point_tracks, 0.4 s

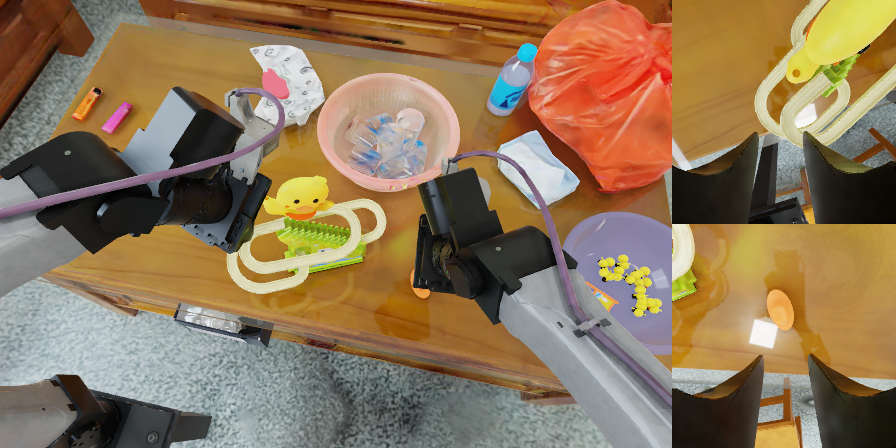R 152 75 626, 5 -1 100, 99 11 -5, 39. L -136 1 567, 27 -2 96, 85 48 -23, 39. Camera 705, 0 -43 -90
0: (455.3, 286.6, 0.506)
1: (417.1, 271.4, 0.627)
2: (456.1, 275.8, 0.624)
10: (181.4, 226.6, 0.452)
11: (253.9, 235.1, 0.560)
12: (219.8, 214.4, 0.574)

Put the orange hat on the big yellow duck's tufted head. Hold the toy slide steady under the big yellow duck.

0: (441.1, 285.1, 0.556)
1: (410.2, 270.8, 0.677)
2: (446.1, 275.9, 0.673)
10: (184.8, 229.8, 0.457)
11: (256.0, 236.2, 0.566)
12: (222.3, 216.4, 0.579)
